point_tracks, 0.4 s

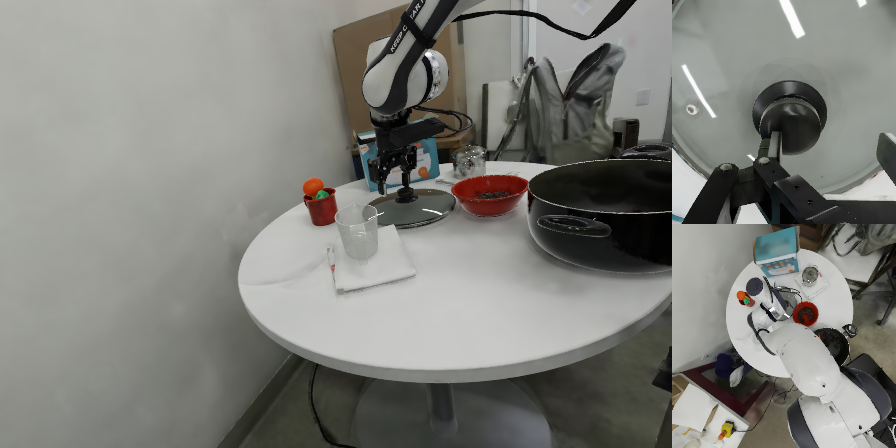R 152 -89 841, 15 86 48, -85 36 -38, 71. Camera 345, -22 -90 -39
0: (391.6, 143.9, 0.783)
1: (408.2, 184.0, 0.858)
2: (380.7, 195.3, 0.823)

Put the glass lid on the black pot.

0: (400.9, 138.0, 0.777)
1: (416.7, 178.5, 0.853)
2: (389.1, 189.7, 0.821)
